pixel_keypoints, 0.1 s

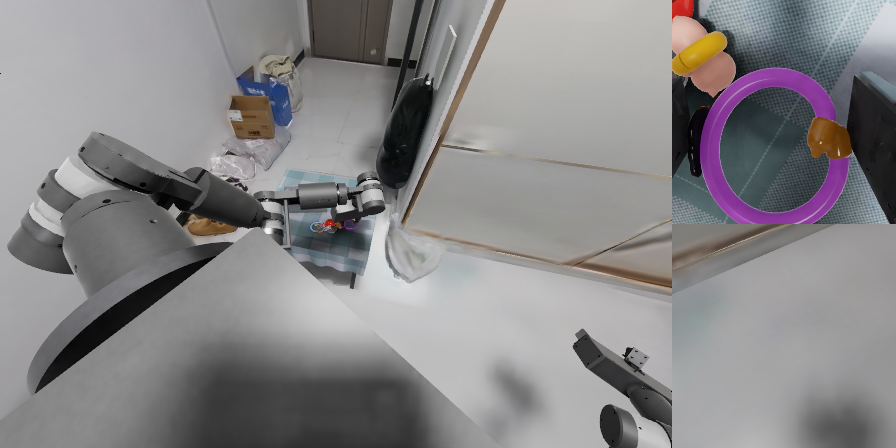R 672 314 575, 52 -9 85, 72 57 -39, 86. L 51 -12 893, -11 35 93, 95 -22 20, 53. Base. Head 42 56. Camera 792, 0 -56 -83

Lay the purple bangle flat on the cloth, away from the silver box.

R792733500 L522481494523495495508502497 B500500500 E499500
